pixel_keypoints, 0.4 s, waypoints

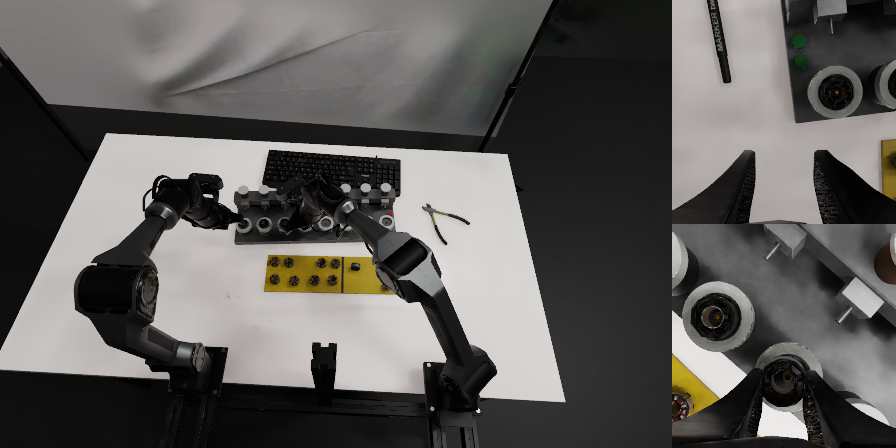R -85 -9 1034, -23 29 93, 75 -55 36, 24. L -307 -1 971, 1 27 96, 99 9 -4, 33. Camera 983, 2 -50 -86

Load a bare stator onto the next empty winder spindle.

R477472497465498500475489495 L367478500392501500375498500
